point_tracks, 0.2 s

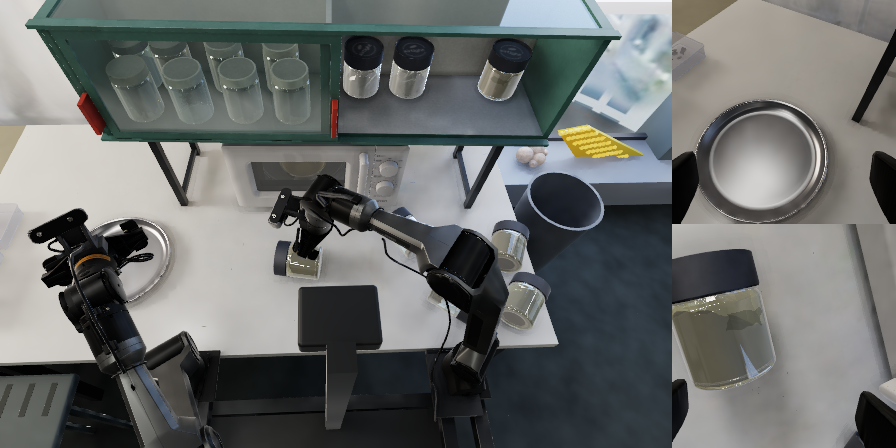R -45 17 893, -9 30 95, 40 -86 31, 98. L -429 31 714, -47 -30 83, 83 -46 30, 98. Camera 918, 2 -54 -84
0: (318.7, 214.8, 0.779)
1: (305.0, 255.0, 0.875)
2: (326.7, 209.4, 0.911)
10: (95.8, 267.6, 0.614)
11: (130.5, 226.1, 0.732)
12: (63.9, 257.5, 0.696)

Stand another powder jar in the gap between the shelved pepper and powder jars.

0: (298.7, 229.1, 0.791)
1: (292.9, 273.0, 0.879)
2: (302.1, 224.1, 0.925)
10: (95.8, 267.7, 0.614)
11: (130.7, 226.0, 0.732)
12: (63.7, 257.6, 0.696)
